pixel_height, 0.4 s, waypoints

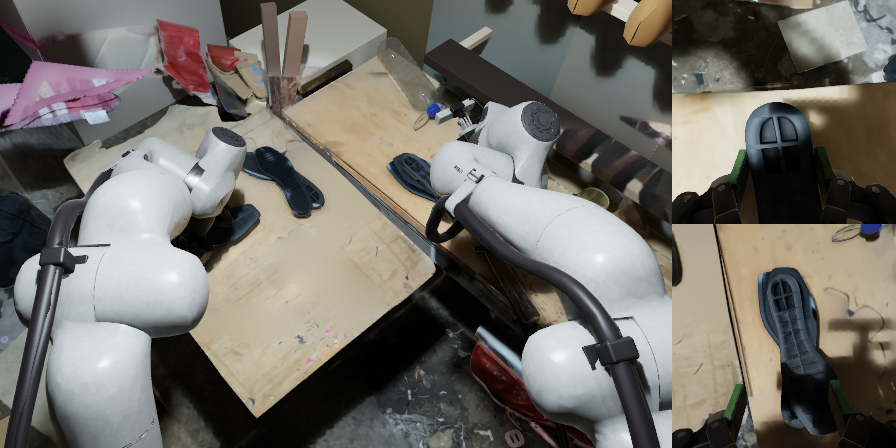R 242 1023 702, -21 92 34, 85 0 53, 72. L -344 1167 584, -43 85 -30, -62 -4 78, 56. Camera 1206, 0 87 49, 100 0 0

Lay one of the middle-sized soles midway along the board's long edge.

R436162153499491502501 L181260018503498502462
